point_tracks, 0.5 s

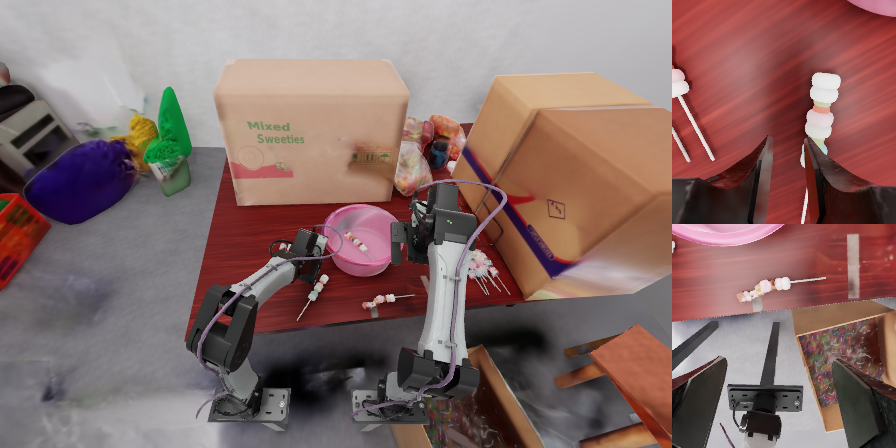R 200 96 698, -3 23 97, 100 3 3, 87. L -89 177 921, 18 17 97, 92 32 -23, 26. Camera 889, 2 -65 -76
0: (429.5, 255.8, 0.581)
1: (392.0, 260.2, 0.697)
2: (432.6, 261.4, 0.700)
10: (299.2, 276.0, 0.805)
11: (316.0, 277.8, 0.916)
12: (304.2, 273.1, 0.926)

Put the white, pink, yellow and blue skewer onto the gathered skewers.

0: (429.5, 255.8, 0.581)
1: (392.0, 260.3, 0.697)
2: (432.6, 261.4, 0.699)
10: (303.5, 279.8, 0.791)
11: (322.1, 280.5, 0.899)
12: (310.9, 274.9, 0.912)
